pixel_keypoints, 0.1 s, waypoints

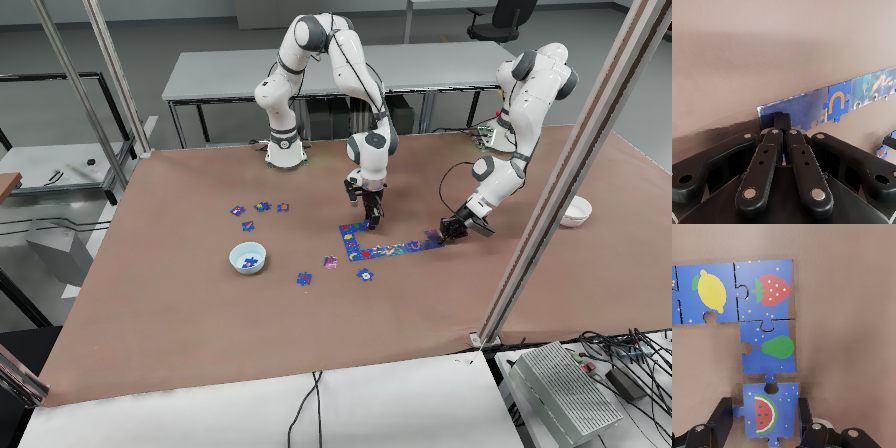R 130 -7 1426, 1 73 68, -20 -66 72, 53. L 376 59 1364, -56 66 50, -81 -34 -47, 0. Camera 987, 0 -73 -68

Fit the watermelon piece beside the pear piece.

R536460498536506501532490496 L627493502602526504604526501
